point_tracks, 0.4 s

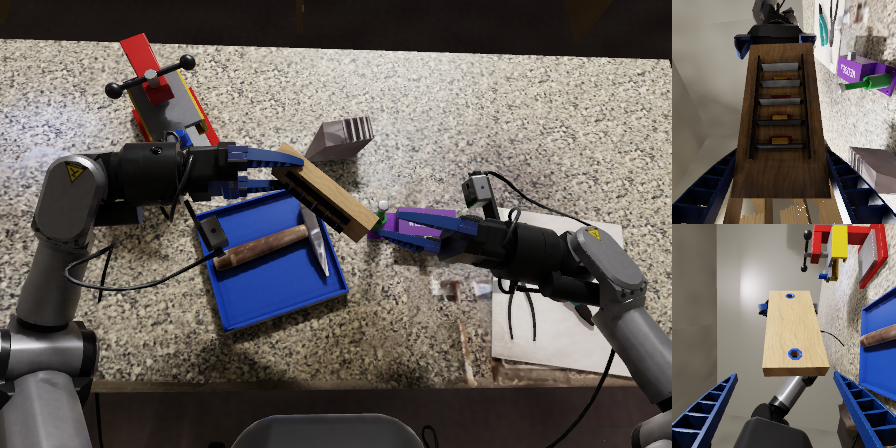R 87 6 672, -97 -22 -11, -16 24 96, 99. L -66 -77 679, 98 -4 20, -19 26 95, 80. Camera 848, 6 -34 -94
0: (473.9, 246.3, 0.684)
1: (408.9, 218.2, 0.615)
2: (385.6, 237.1, 0.729)
10: (206.0, 172.9, 0.654)
11: (287.9, 183.1, 0.726)
12: (294.2, 158.2, 0.631)

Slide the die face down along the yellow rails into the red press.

0: (474.4, 247.1, 0.683)
1: (409.2, 218.7, 0.613)
2: (385.8, 238.2, 0.728)
10: (204.7, 170.2, 0.650)
11: (288.8, 175.1, 0.700)
12: (291.8, 160.3, 0.643)
